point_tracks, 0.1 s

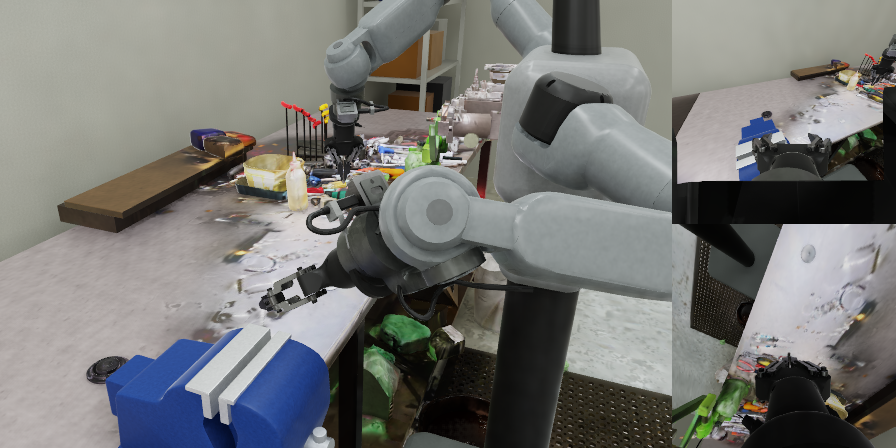R 18 -111 1375, 0 73 68, -99 7 -8, 6. L -61 90 736, -55 31 77, 72 -29 63, 89. Camera 611, 0 -92 -40
0: (343.9, 138.0, 1.293)
1: (348.6, 178.3, 1.376)
2: (337.9, 179.1, 1.374)
10: (340.0, 269.6, 0.643)
11: (320.1, 277.8, 0.770)
12: (255.5, 308.4, 0.701)

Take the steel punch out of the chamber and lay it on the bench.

0: (340.0, 162.8, 1.273)
1: (343.0, 204.7, 1.350)
2: (334.9, 205.6, 1.346)
